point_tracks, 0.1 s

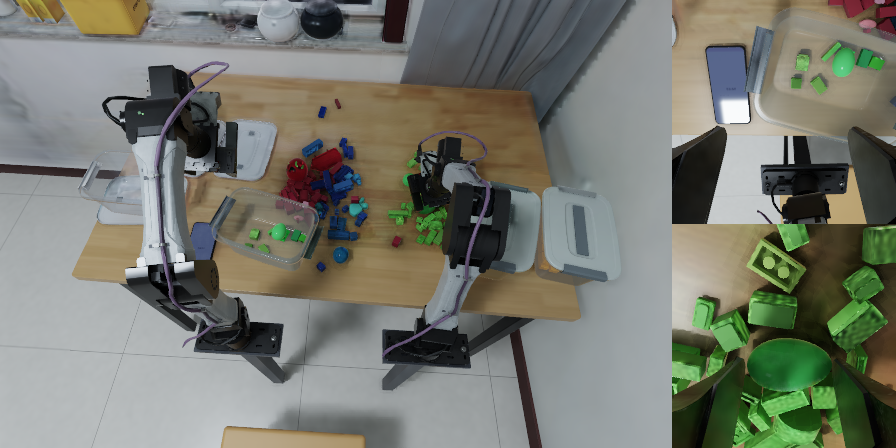R 265 -53 1074, -9 13 99, 97 -21 12, 62. L -263 -117 784, 5 1 100, 100 6 -5, 86. Camera 930, 0 -50 -87
0: (441.9, 197.9, 0.955)
1: (413.2, 208.7, 1.069)
2: (439.4, 203.2, 1.078)
10: (188.1, 159.4, 0.664)
11: (237.6, 170.9, 0.782)
12: (189.0, 168.4, 0.787)

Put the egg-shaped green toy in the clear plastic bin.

0: (442.2, 198.6, 0.958)
1: (413.6, 209.6, 1.072)
2: (439.7, 204.2, 1.081)
10: (188.1, 159.4, 0.664)
11: (237.8, 170.9, 0.782)
12: (188.8, 168.4, 0.787)
